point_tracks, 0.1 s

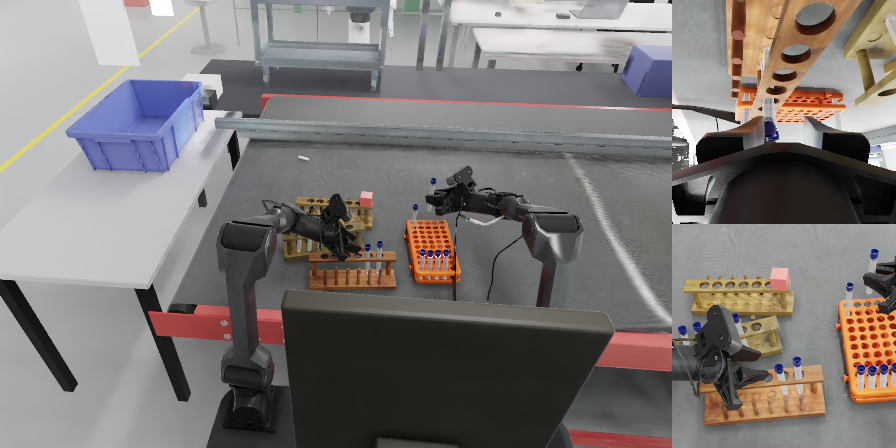R 280 -78 1316, -68 -15 72, -70 44 -57, 11. L 45 52 1217, 75 30 59, -29 -65 70, 36. Camera 927, 0 -78 -63
0: (471.3, 201.7, 1.230)
1: (436.9, 194.6, 1.325)
2: (430.7, 199.0, 1.307)
10: (318.2, 230.2, 1.146)
11: (349.9, 236.5, 1.236)
12: (356.6, 250.8, 1.197)

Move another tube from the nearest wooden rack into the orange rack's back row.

0: (469.3, 206.5, 1.253)
1: (434.9, 199.2, 1.345)
2: (430.3, 202.5, 1.332)
10: (319.2, 233.4, 1.148)
11: (353.0, 240.5, 1.233)
12: (359.2, 254.3, 1.190)
